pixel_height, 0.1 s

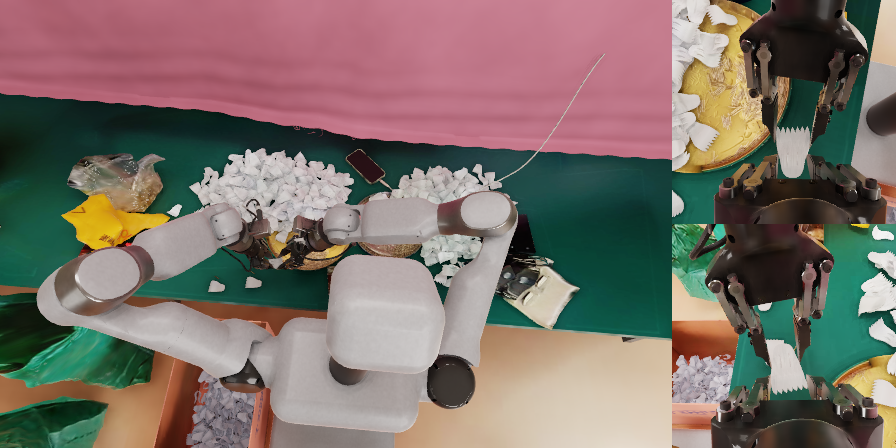R -146 1115 449, -61 79 -4, 1 6 100, 37. L -169 1112 445, 29 96 5, 17 0 -99, 29. Camera 1236, 2 89 46, 100 -2 0

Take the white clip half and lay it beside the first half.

R280262122500500501514 L272263126500500500493
